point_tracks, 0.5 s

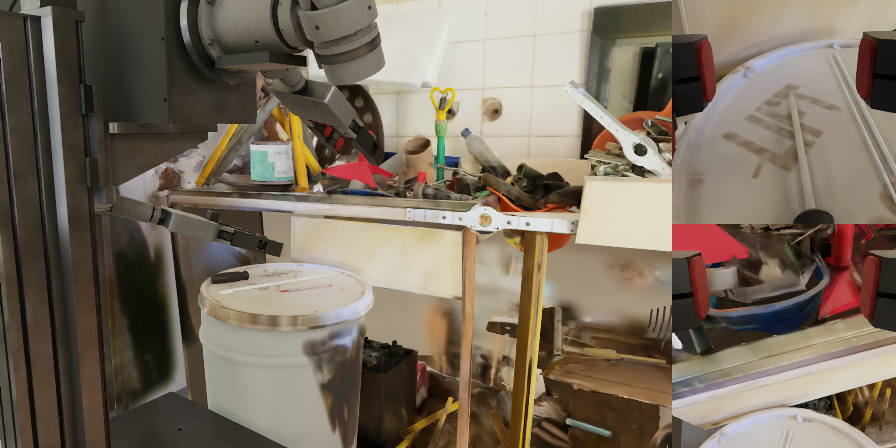R 52 -190 1438, 46 39 80, 75 31 -58, 106. L -184 56 1496, 84 25 49, 46 17 -87, 106. Camera 218, 1 -98 -18
0: (334.8, 126.6, 1.342)
1: (337.9, 145.3, 1.475)
2: (375.3, 156.8, 1.402)
10: (226.7, 233.9, 1.438)
11: (276.4, 249.8, 1.441)
12: (260.2, 240.2, 1.551)

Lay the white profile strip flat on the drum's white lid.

0: (319.1, 153.0, 1.407)
1: (305.0, 166.4, 1.533)
2: (350.0, 162.0, 1.514)
10: (226.7, 234.8, 1.435)
11: (276.7, 250.1, 1.440)
12: (260.3, 240.6, 1.549)
